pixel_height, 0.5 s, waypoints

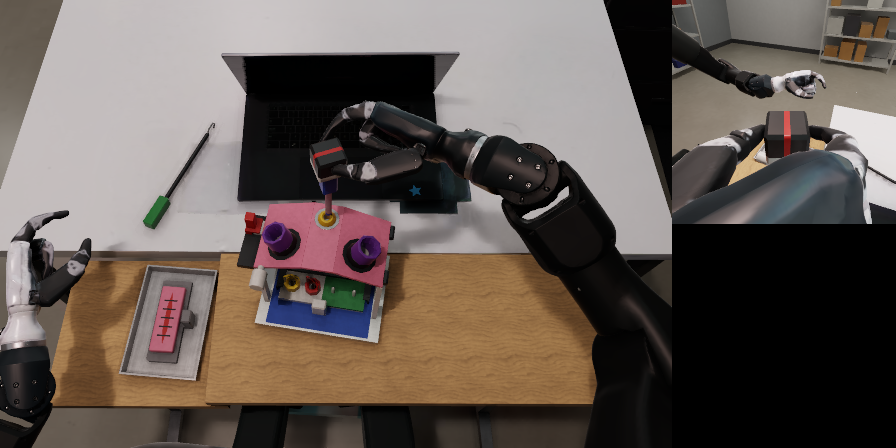R -4 536 372, -91 25 -32, -33 -2 94, 35, tips 10 90 163, 11 147 178, -5 101 117, -19 108 113, -38 117 110. L -360 688 352, 69 9 72, -58 -53 62, 39, tips 10 100 159, 11 161 162, 26 112 111, 34 109 111, 57 108 108. Camera 880, 0 88 47, 100 0 0

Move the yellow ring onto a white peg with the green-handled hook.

R333158332499499500465t500500500i500500500r500500500 L075231194500500500506t500501500i500499500
